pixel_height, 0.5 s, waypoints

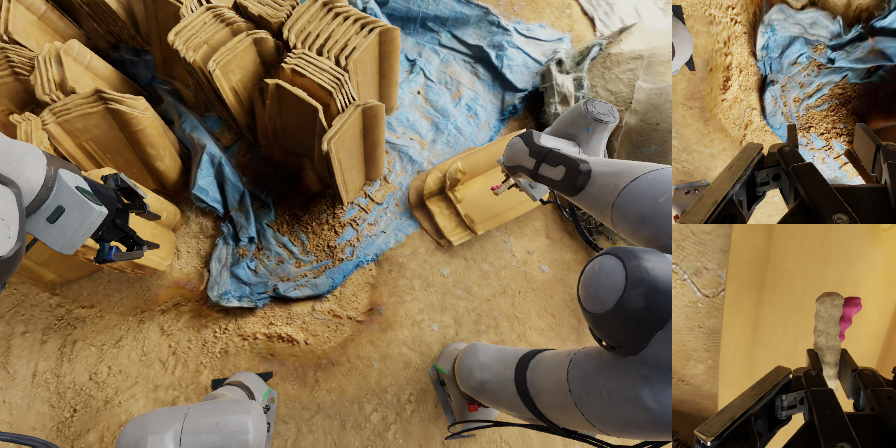R 504 885 407, -2 100 1, -59 -2 81, 19. L -314 542 159, 17 99 3, -13 0 99, 49. Camera 1015, 0 95 30, 100 0 0

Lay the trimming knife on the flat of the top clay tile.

R502188080499501498481 L152232473500500500501
